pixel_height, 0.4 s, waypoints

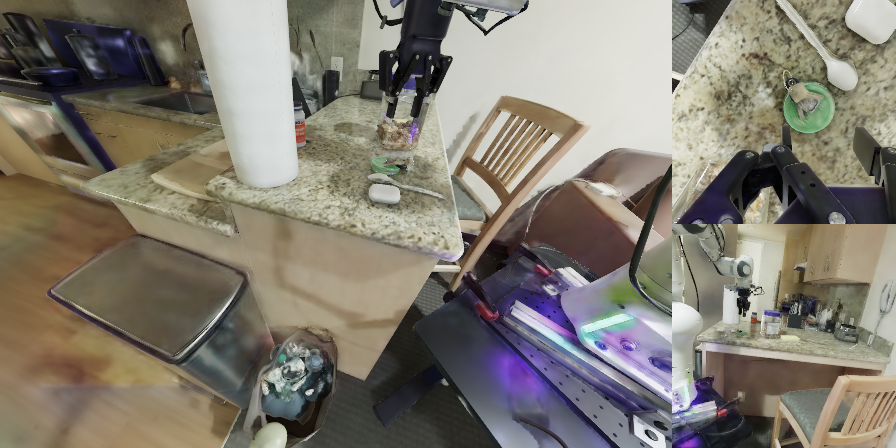R 144 109 473, -1 100 -2, -94 -1 -34, 54. Camera 239, 4 67 75, 100 -6 0

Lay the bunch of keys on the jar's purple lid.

R395132089501435500499
